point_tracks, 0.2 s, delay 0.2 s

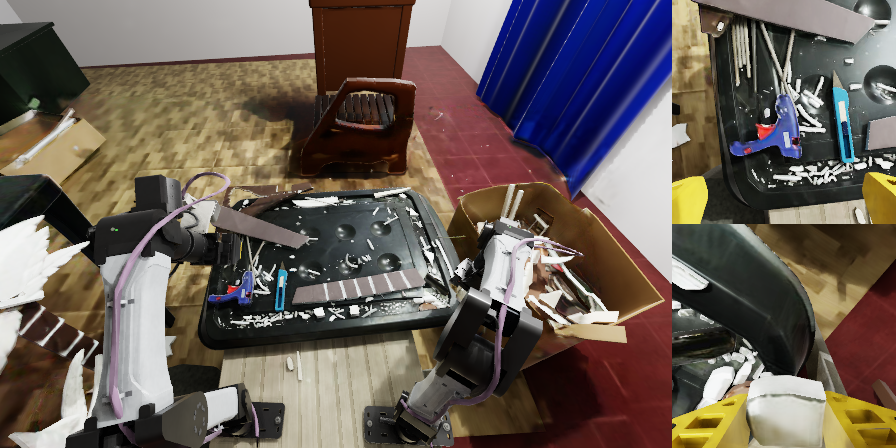R 336 185 723, 2 64 77, 62 59 -51, 36. L -268 59 609, 3 18 98, 100 0 -3, 79. Camera 754, -2 -64 -77
0: (483.2, 271.5, 0.632)
1: (456.2, 287.6, 0.738)
2: (474.6, 303.0, 0.709)
10: (182.0, 244.9, 0.491)
11: (235.9, 250.9, 0.607)
12: (191.0, 250.8, 0.610)

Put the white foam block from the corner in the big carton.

0: (496.3, 268.2, 0.629)
1: (470.6, 283.0, 0.738)
2: (487.9, 297.0, 0.712)
10: (182.0, 245.0, 0.491)
11: (236.0, 251.0, 0.607)
12: (190.9, 250.9, 0.610)
